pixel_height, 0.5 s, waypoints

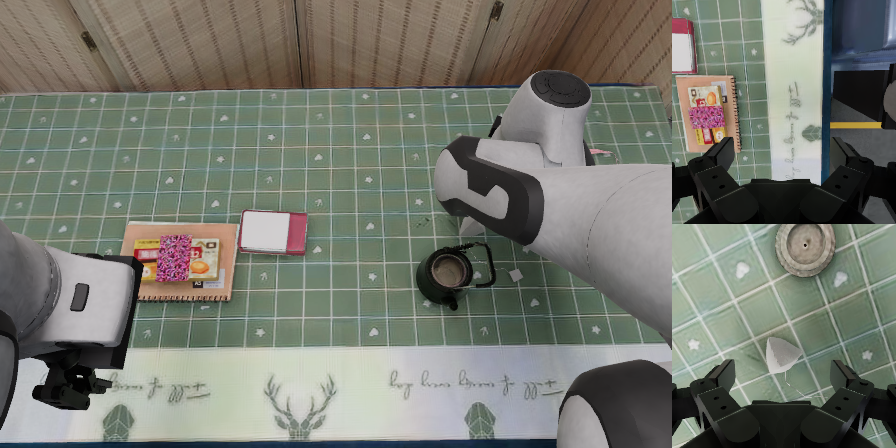R 254 789 374, -1 100 -1, 91 1 -41, 85. L -253 546 101, 0 100 0, -3 0 -100, 85. Camera 853, -1 91 40, 100 1 0

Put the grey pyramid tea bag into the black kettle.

R481210063500499500501
